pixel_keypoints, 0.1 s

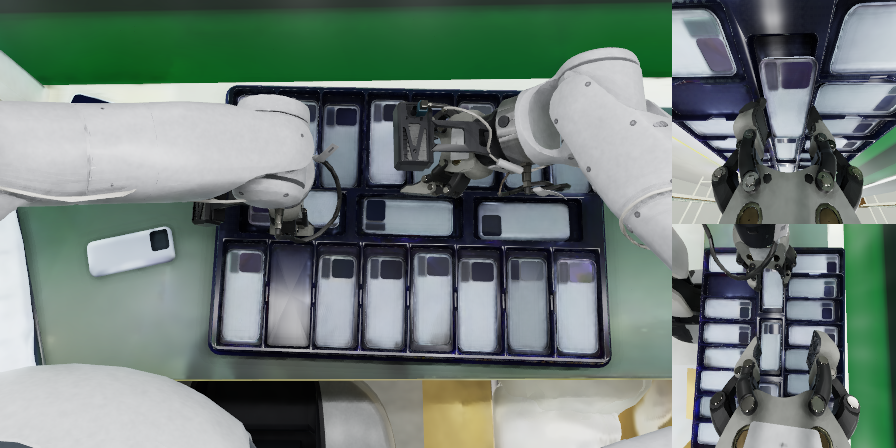R 89 -77 758, -69 14 71, 0 -98 19, 67. L -59 -25 857, 3 20 98, 3 -98 20, 52. Camera 900, -3 -19 -98

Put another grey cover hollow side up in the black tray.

R653375500571462499569358501 L451445512460447509459509511
